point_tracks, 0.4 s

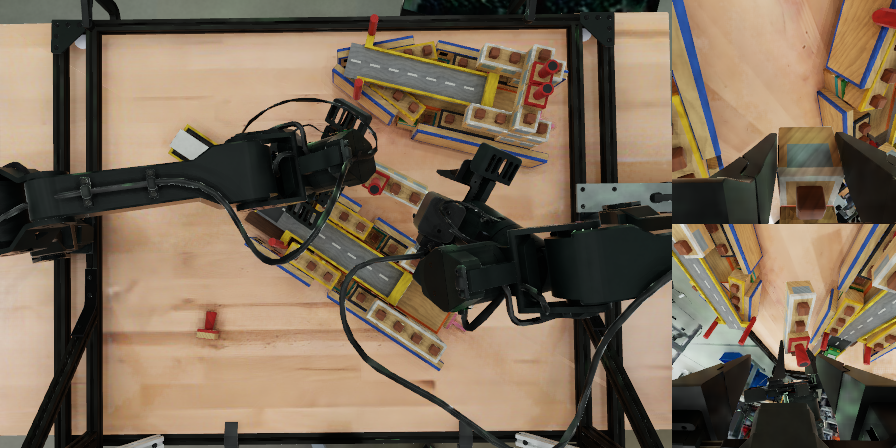R 126 -35 618, -37 -43 82, -40 88 27, 59. L 22 -93 709, 47 -21 86, 41 -81 -43, 31. Camera 851, 0 -2 -100
0: (492.2, 238.9, 0.519)
1: (446.7, 170.0, 0.608)
2: (419.3, 224.0, 0.629)
10: (309.3, 171.8, 0.606)
11: (358.0, 147.2, 0.698)
12: (343.3, 176.7, 0.720)

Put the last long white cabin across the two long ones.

0: (428.6, 251.6, 0.561)
1: (410.7, 175.7, 0.640)
2: (383.8, 222.6, 0.675)
10: (308.7, 171.4, 0.604)
11: (353.5, 156.0, 0.702)
12: (347.7, 167.5, 0.711)
